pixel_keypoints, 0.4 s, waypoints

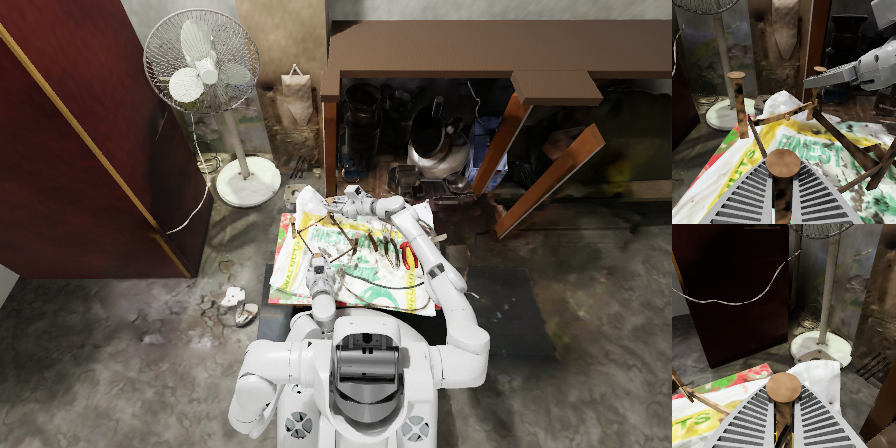R -38 -86 1478, -76 -10 64, 50 -72 49, 18. L -69 122 1336, -11 -47 88, 99 -12 6, 18. Camera 1323, -2 -57 -82

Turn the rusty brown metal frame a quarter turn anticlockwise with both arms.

R513478514488479514491473510 L486582514486553512479555513
